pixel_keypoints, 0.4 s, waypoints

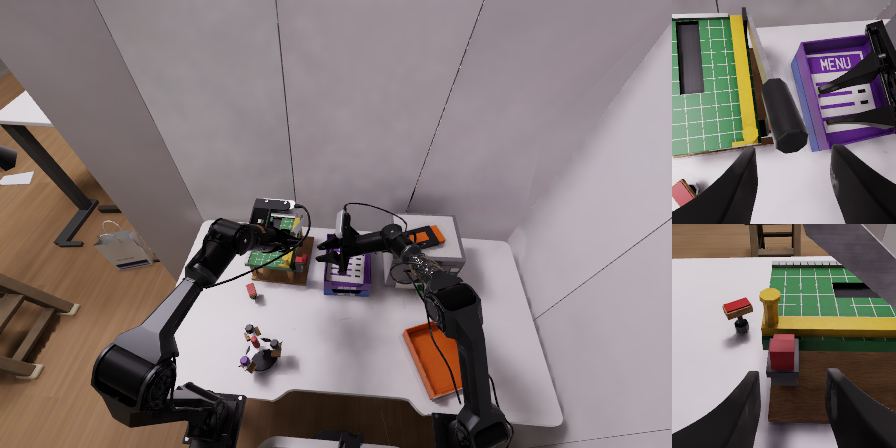R -43 86 957, -91 21 36, 6 -79 61, 35. L -138 40 814, 27 8 96, 96 8 -27, 40. Camera 972, 2 -62 -79

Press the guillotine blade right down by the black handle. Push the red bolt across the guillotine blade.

R522532498484558492485530498 L423520504458524503433521504
